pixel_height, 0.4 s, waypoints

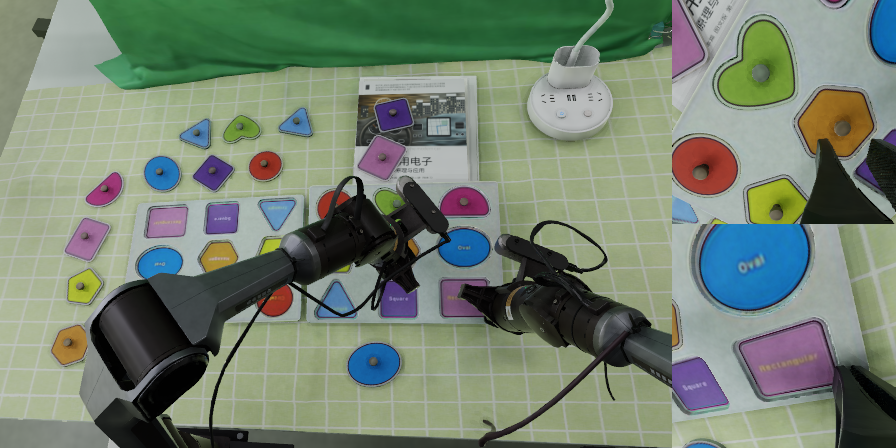R 138 815 220, -15 95 26, 91 24 -34, 5. L -11 773 303, 13 96 26, 53 15 -83, 30. Camera 837, -11 90 41, 99 12 0

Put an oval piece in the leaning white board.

R498315015497501499499 L371273076471415475502
